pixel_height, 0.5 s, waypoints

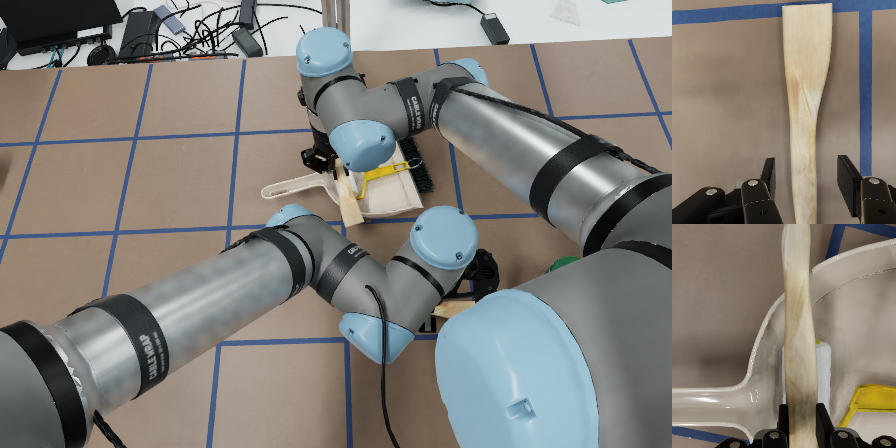R -27 743 450, 3 100 1, 96 -3 27, 21. L 110 775 192, 0 100 0, -1 0 -100, 45. Camera 824, -4 91 41, 100 5 0

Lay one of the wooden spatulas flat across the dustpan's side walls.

R340164106500500500543 L418302049500500500500
